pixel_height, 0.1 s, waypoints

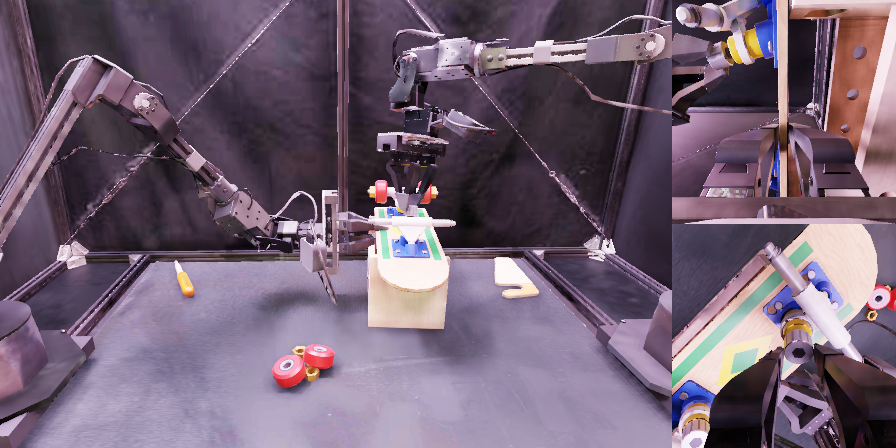R 120 207 671, -1 97 -26, -66 -20 -72, 21. L 84 277 727, 100 -1 -5, 1 100 1, 7. Camera 409, 0 34 94, 100 0 0

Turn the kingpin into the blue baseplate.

R410204201500523494479 L382234128501501501493
